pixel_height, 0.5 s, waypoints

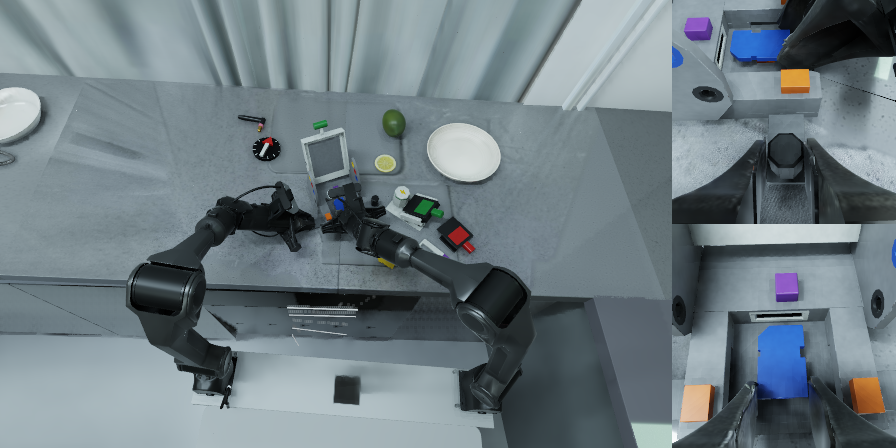R 29 847 479, -23 73 65, 94 -1 35, 27. L -60 844 454, 71 64 28, 37 0 -93, 18. Camera 873, 1 88 47, 100 -1 0

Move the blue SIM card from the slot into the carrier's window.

R359207094494494500473 L307222027499501501482
